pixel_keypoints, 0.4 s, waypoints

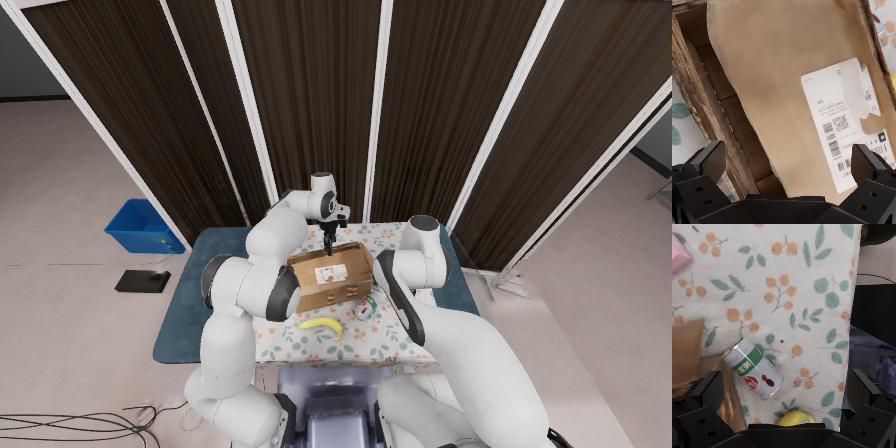R 226 214 906, 2 67 75, 4 75 -67, 85. L -17 98 1112, 10 83 55, -14 56 -82, 85. Camera 1141, -2 -66 -76

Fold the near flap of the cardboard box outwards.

L472507500477557480476538490
